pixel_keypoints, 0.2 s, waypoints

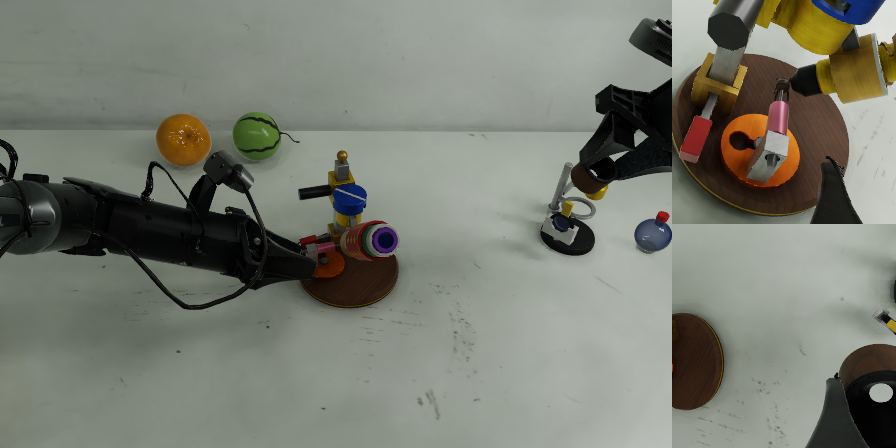R 287 -68 600, -37 37 85, 91 32 25, 38. L -44 39 623, 86 21 46, 39 32 -87, 42. Camera 527, 1 -74 -67

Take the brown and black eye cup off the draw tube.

R848367519740451521777479504 L355520500469568503453538497
